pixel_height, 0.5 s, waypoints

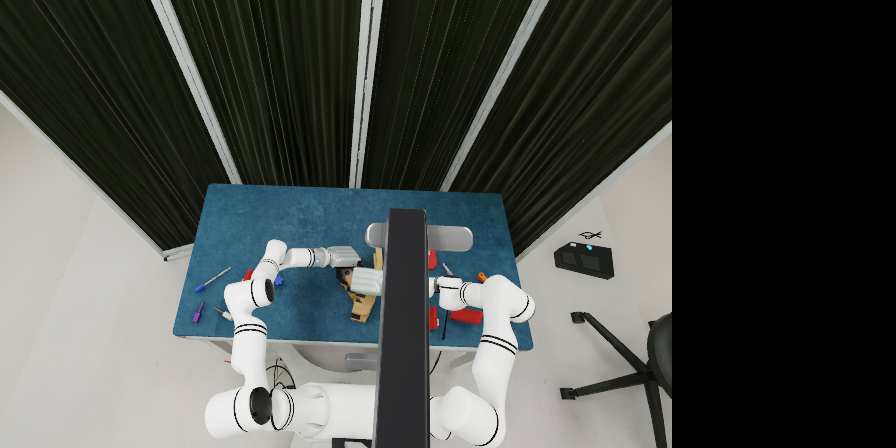R 95 1163 373, -1 100 -3, -99 -1 15, 41, tips -10 71 133, -8 134 140, -15 90 84, -33 89 79, -52 94 76. L 61 1185 425, 23 83 -51, 86 7 51, 36, tips -7 64 136, -5 122 143, 5 84 86, 23 85 82, 42 91 79. Camera 1268, 1 88 48, 100 -1 0

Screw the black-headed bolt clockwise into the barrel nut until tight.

R362292106503448499502 L351279084500500500464t500500500i500500500m500500500r500500500
